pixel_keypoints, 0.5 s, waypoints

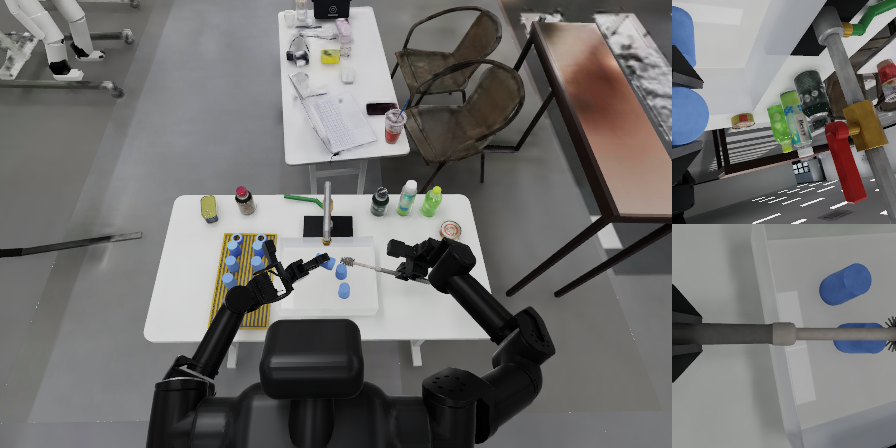R 217 166 1229, -36 42 83, 16 -85 50, 15. L -44 117 1202, 81 -34 49, 36 -36 -86, 40. Camera 1252, 1 -49 -87

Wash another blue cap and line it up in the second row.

R578532509560557512561549505 L458576508491546505489553493
